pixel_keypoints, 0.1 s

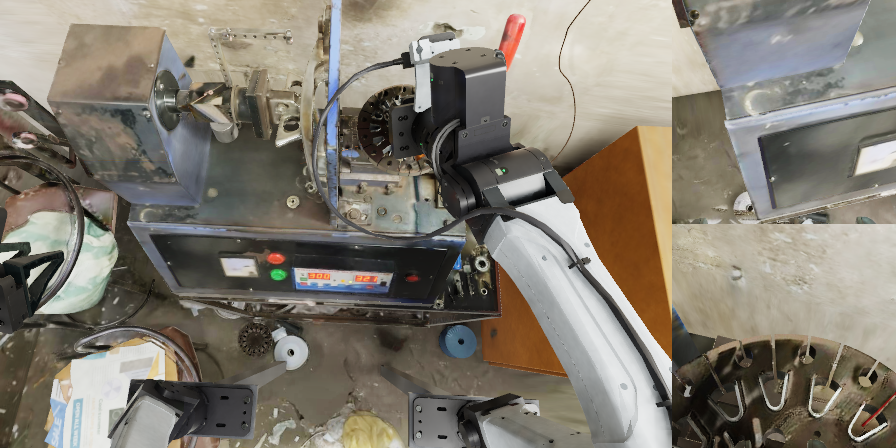R 104 -164 554, -15 -55 82, 98 -20 5, 16. L -357 37 480, 17 -41 90, 97 23 -8, 42. Camera 710, 0 -28 -96

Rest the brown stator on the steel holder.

R592372598553331580566326579 L116640500224555501181538500
